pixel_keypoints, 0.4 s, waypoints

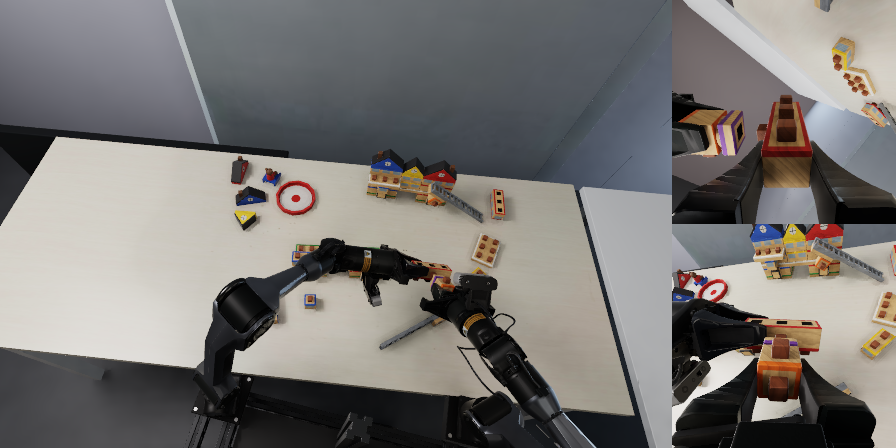R 240 147 875, -19 -38 91, 95 16 26, 31. L 196 105 936, 96 13 23, -17 -37 91, 31. Camera 1056, 3 -51 -86

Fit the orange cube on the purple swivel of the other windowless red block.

R634644502599593504615597500 L535557500579560494585571505
